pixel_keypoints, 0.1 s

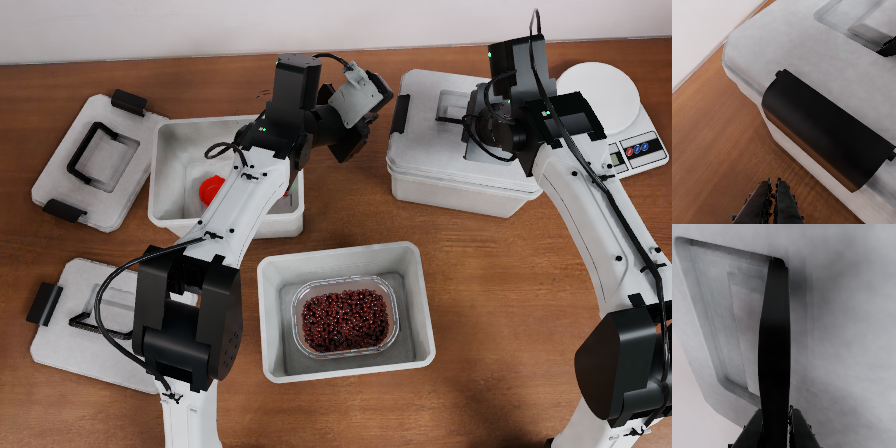R 200 -147 821, -12 -19 97, -14 97 17, 7. L 55 -168 872, 69 -25 68, 53 81 -24, 0. Camera 913, -4 -33 -94

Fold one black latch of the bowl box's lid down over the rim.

R669357500636342500633362499 L481356500539347500532333500
